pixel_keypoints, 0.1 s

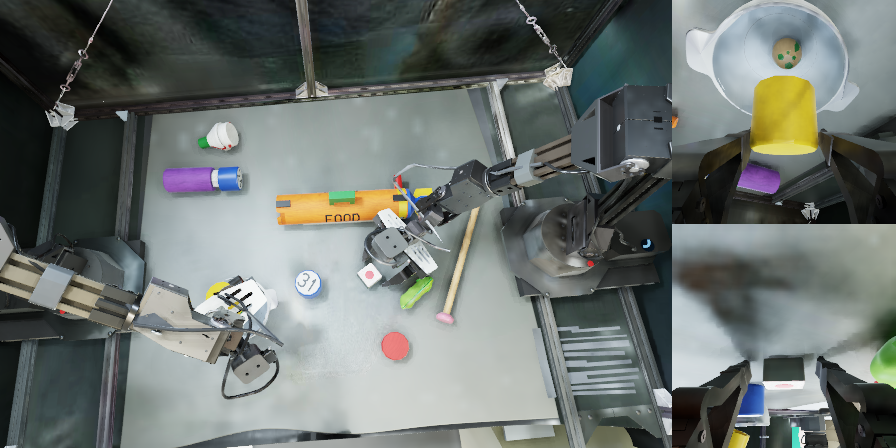R 83 96 834, -55 63 55, 59 76 -29, 57. L -206 130 725, -23 -4 97, -81 56 -17, 52. Camera 835, -1 -32 -95

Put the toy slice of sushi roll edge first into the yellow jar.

R576517497528551495548591499 L382633500373622502399595498
